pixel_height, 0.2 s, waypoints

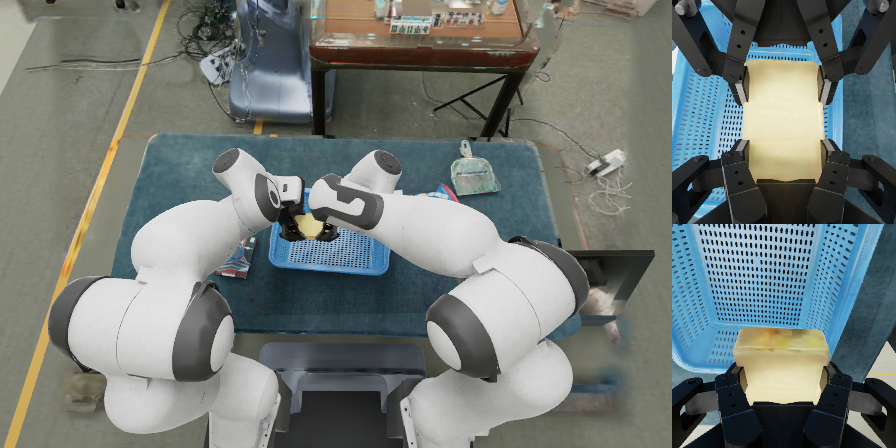R -37 991 522, -46 89 1, -1 0 -100, 58. L -87 991 522, 42 91 1, -1 2 -100, 55. Camera 1192, 0 88 47, 100 -1 0

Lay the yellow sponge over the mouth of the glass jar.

R322225207499499500527 L302226200499500500460
